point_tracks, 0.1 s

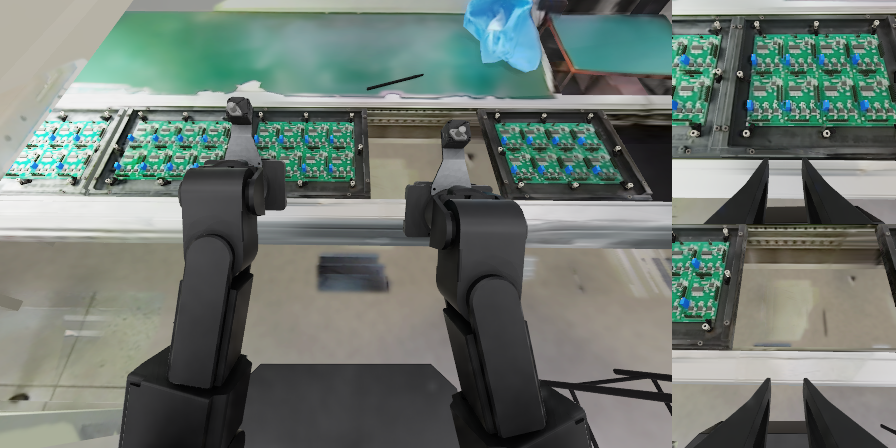R 137 -37 452, 1 -25 97, 100 1 0, 25. L -118 -72 474, 0 -26 97, 100 1 0, 25. Base. Camera 431, 0 -50 -86
0: (457.6, 217.7, 0.336)
1: (412.0, 199.7, 0.452)
2: (441.6, 199.9, 0.452)
10: (238.0, 189.2, 0.358)
11: (276.0, 178.5, 0.474)
12: (247.7, 178.2, 0.474)
base: (0.000, 0.000, 0.000)

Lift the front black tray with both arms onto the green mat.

0: (457.4, 217.8, 0.336)
1: (411.9, 199.8, 0.452)
2: (441.3, 199.9, 0.452)
10: (238.0, 189.2, 0.358)
11: (275.9, 178.5, 0.474)
12: (247.8, 178.3, 0.474)
base: (0.009, 0.004, -0.001)
